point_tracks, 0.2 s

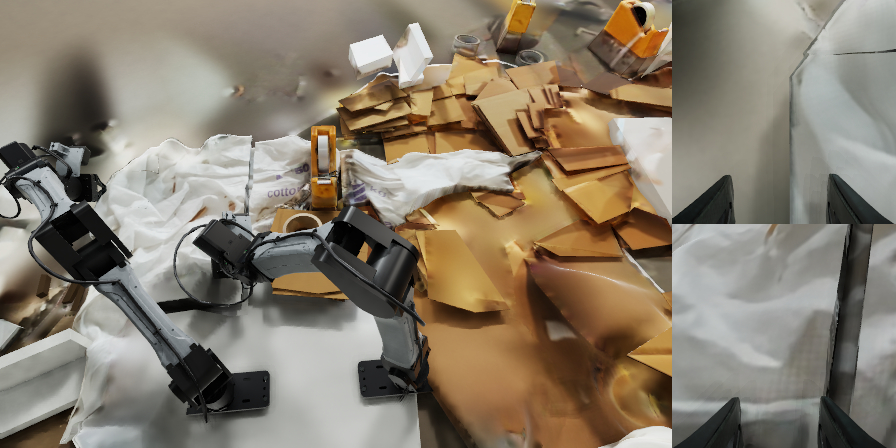R -237 79 891, -40 2 92, 92 -4 40, 40. L -625 -92 1010, -1 -8 100, 100 0 1, 47. Camera 838, -1 -57 -82
0: (240.8, 262.3, 0.781)
1: (217.8, 259.8, 0.879)
2: (244.7, 257.8, 0.903)
10: (60.4, 187.8, 0.891)
11: (105.7, 188.1, 1.011)
12: (79.5, 188.2, 1.010)

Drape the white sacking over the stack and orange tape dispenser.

0: (243.2, 265.0, 0.801)
1: (222.1, 263.3, 0.902)
2: (248.5, 260.9, 0.924)
10: (72.2, 193.8, 0.925)
11: (115.8, 194.5, 1.044)
12: (91.0, 194.9, 1.045)
